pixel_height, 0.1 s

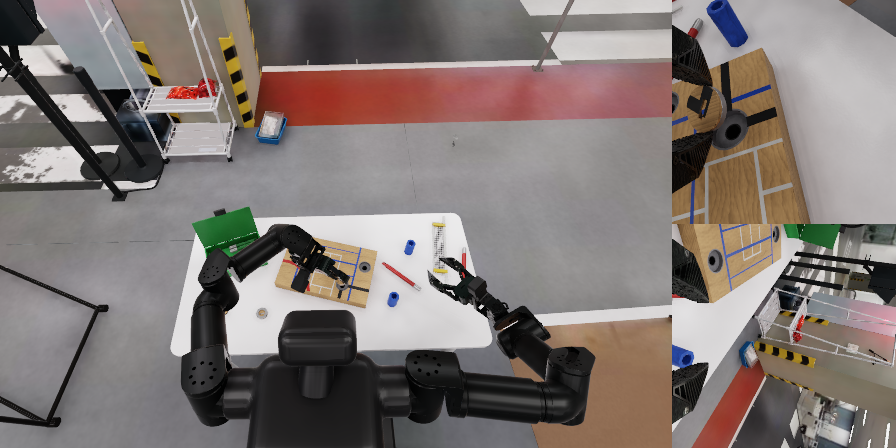R 335 1101 545, -58 26 77, 74 -25 63, 58. L 18 1239 551, 53 85 -6, -71 48 51, 44. Camera 1327, 0 84 55, 100 1 0

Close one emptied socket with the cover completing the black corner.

R434265227500500500501 L343281085512515503456
